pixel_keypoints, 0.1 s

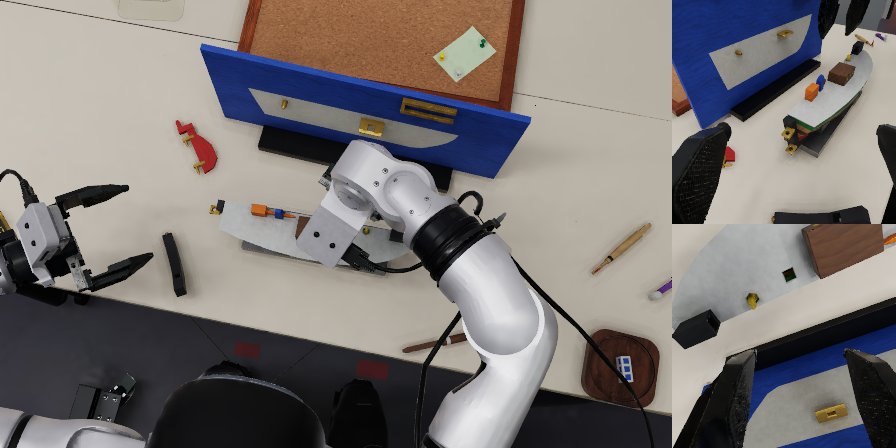R 24 -31 840, -3 12 99, -83 -55 4, 52. L -232 0 808, 89 -35 31, 43 87 -24, 81. Camera 940, 0 -26 -96

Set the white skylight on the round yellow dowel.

R600437512601503508555438509 L190557500314561499280440501
